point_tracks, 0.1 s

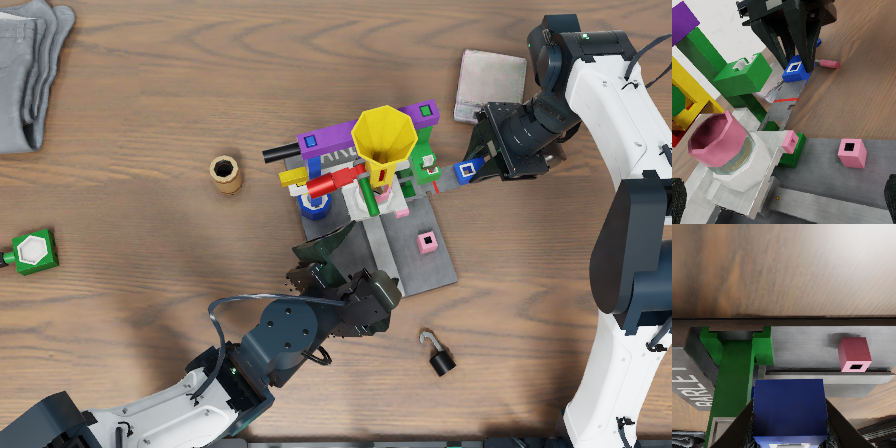R 189 -75 897, -47 40 78, 28 91 -30, 26. L 40 40 804, 63 -62 48, 59 78 24, 90. Camera 925, 0 -33 -95
0: (536.6, 123.3, 0.803)
1: (468.5, 154.5, 0.904)
2: (480.1, 184.1, 0.890)
10: (305.5, 324.1, 0.747)
11: (394.0, 290.3, 0.817)
12: (342.7, 221.9, 0.791)

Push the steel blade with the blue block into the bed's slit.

0: (525.9, 126.9, 0.802)
1: (461.7, 165.3, 0.899)
2: (466.7, 178.7, 0.893)
10: (305.4, 324.2, 0.747)
11: (394.1, 290.8, 0.817)
12: (342.3, 221.7, 0.791)
